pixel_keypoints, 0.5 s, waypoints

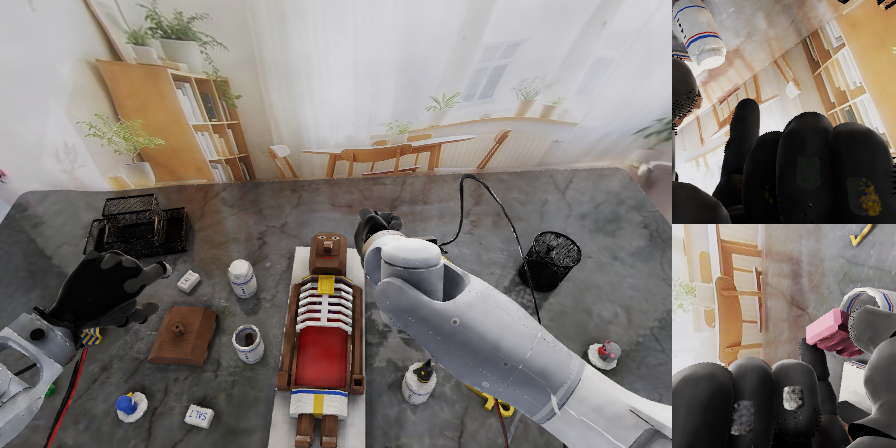R 112 37 739, 53 27 81, 50 67 -55, 27, tips -14 -132 216, -2 -160 199, -6 -114 116, 1 -118 100, 4 -112 83. L -287 105 629, 39 33 86, 15 -94 30, 35, tips -19 146 197, -9 182 189, -14 134 98, -5 130 90, 3 129 80. Camera 714, 0 -66 -75

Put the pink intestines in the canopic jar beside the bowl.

R532503538562512518570523536t500500500i500500500m500500500 L251573500326571501316626499t501500500i500499500m500500500l500500500
